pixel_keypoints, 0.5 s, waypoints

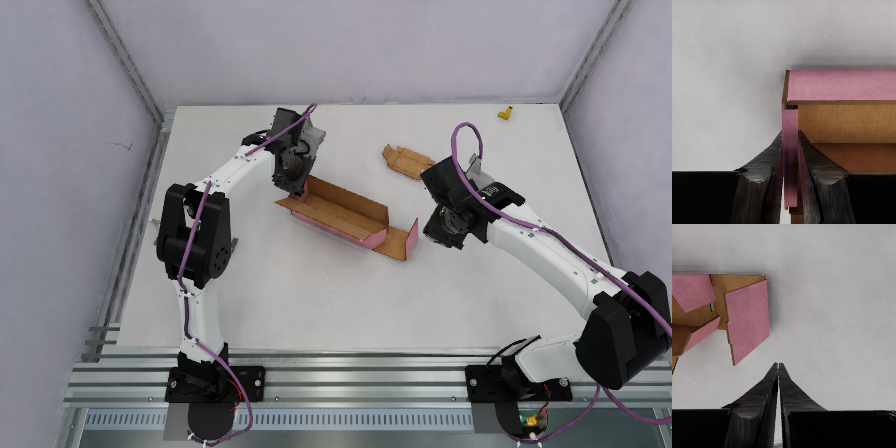R 205 24 916, 5 3 100, 87 50 -6, 0. L -91 -83 1074, 24 9 97, 89 39 -25, 8. Camera 946, -4 -50 -87

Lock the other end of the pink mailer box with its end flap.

R623554575594528557601537564 L446437499468454498461450497
